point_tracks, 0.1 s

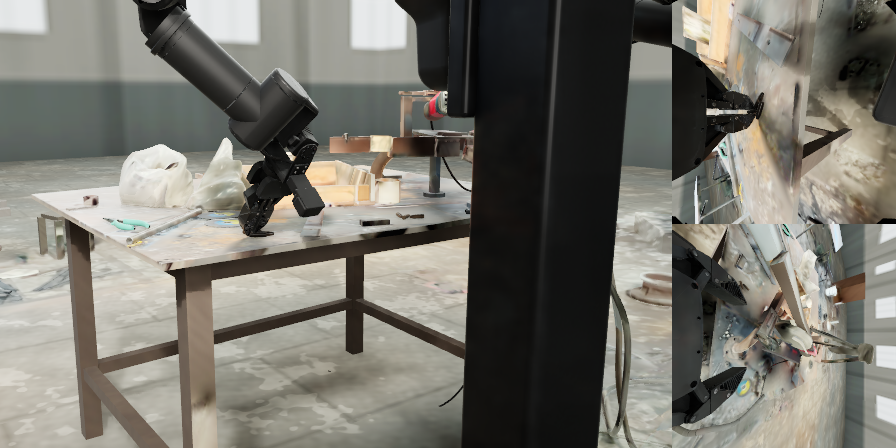R 401 -264 1519, -54 42 73, 76 -13 64, 108. L -171 6 1313, -41 68 61, -76 13 -64, 9. Camera 277, 0 -98 -19
0: (552.3, 78.2, 1.432)
1: (494.5, 109.3, 1.478)
2: (527.4, 108.2, 1.560)
10: (270.4, 183.9, 1.239)
11: (243.3, 228.2, 1.303)
12: (255.5, 226.4, 1.322)

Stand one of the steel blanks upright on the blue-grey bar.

10: (270.5, 184.0, 1.239)
11: (245.3, 227.9, 1.306)
12: (253.8, 226.6, 1.319)
